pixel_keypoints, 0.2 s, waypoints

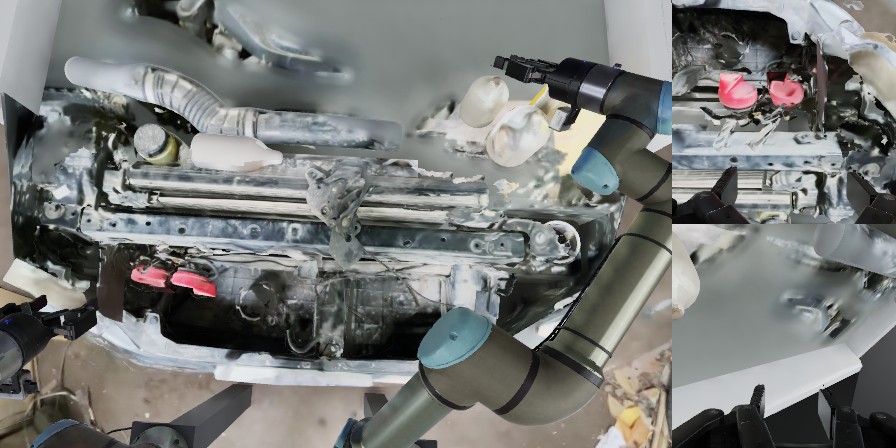R 341 -323 904, -61 -48 64, -78 23 -58, 47. L -475 138 812, 4 -27 96, -100 -7 2, 88. Camera 1530, 0 -21 -98

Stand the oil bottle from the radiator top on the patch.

R724283499678258497660259501 L190665500206611500267618500
